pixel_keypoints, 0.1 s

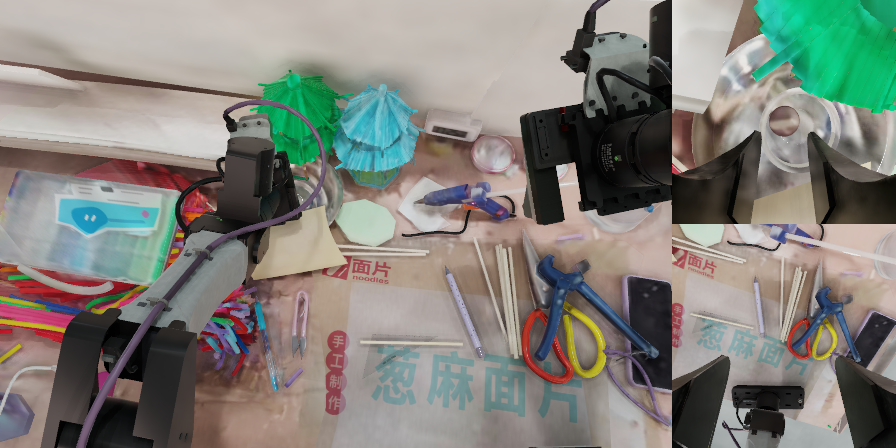R 242 -29 554, -11 -4 99, 98 -19 10, 87. L -92 -43 848, 9 -40 91, 98 -13 -15, 37. Camera 798, 0 -41 -91

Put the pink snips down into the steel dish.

R814456500 L420499395457437402422444404
